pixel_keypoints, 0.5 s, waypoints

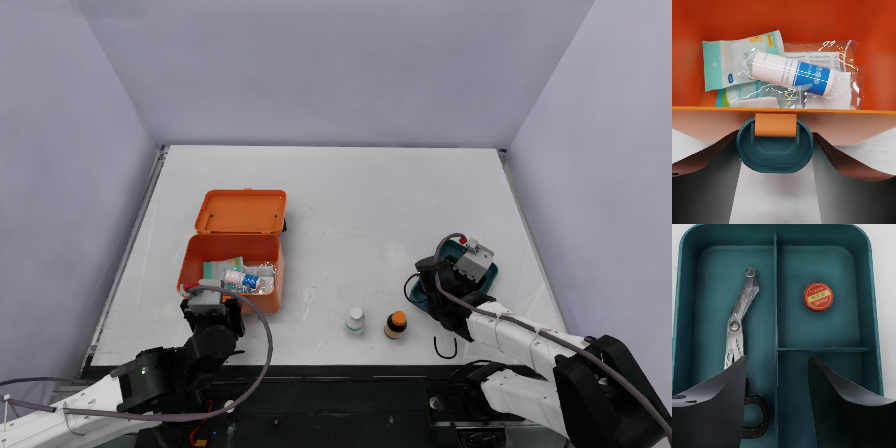R 297 145 865, 52 -28 81, 80 50 -34, 41. L -240 176 760, -2 -60 80, 100 -2 1, 49. Camera 839, 2 -56 -83

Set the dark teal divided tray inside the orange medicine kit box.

R603629525607586521626603524 L375696500395621501384622500
